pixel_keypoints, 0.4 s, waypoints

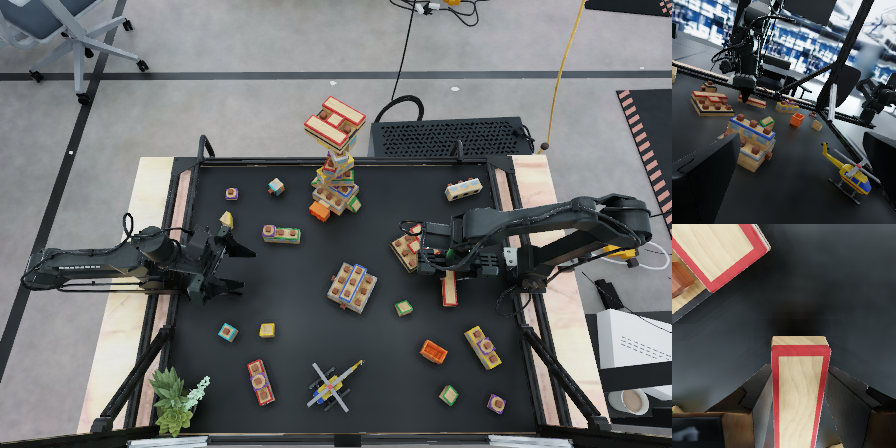R 288 135 1009, -1 56 83, 100 5 -2, 31. L -199 99 866, 99 15 -8, -16 69 -70, 80. Camera 1010, 0 -41 -91

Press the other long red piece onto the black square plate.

R627539478610575480618576480 L358555500
